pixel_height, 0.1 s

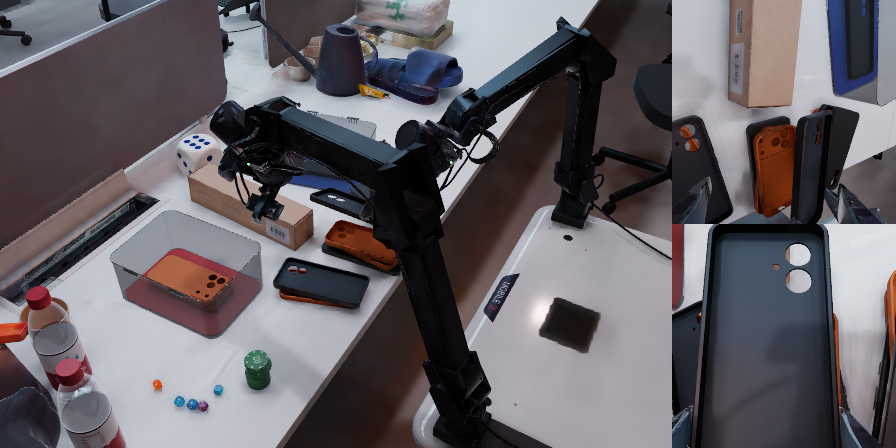R 81 739 942, -61 79 9, 54 33 78, 81. L -85 659 903, 13 81 58, 40 -58 71, 73. Camera 853, 0 63 77, 100 0 0

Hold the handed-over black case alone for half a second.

R369201132480495513486 L297180203507502494472
